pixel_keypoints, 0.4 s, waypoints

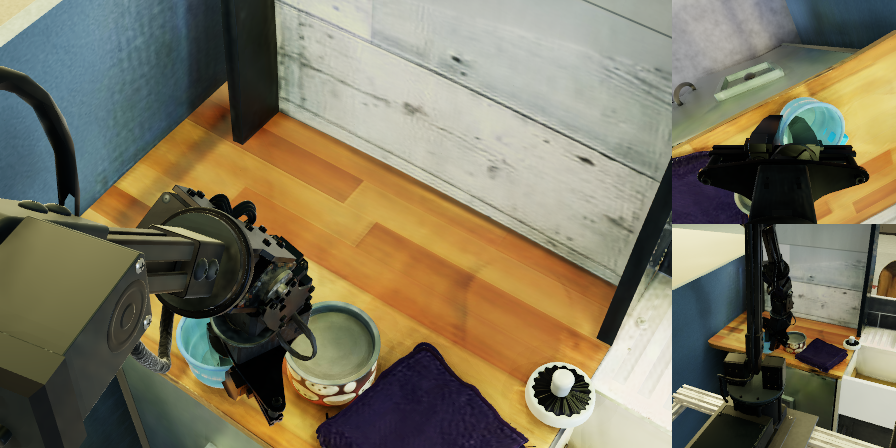R -64 94 643, -12 46 88, -49 -80 35, 6. Camera 595, 0 -62 -79

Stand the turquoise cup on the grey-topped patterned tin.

R479502418466656433447619429
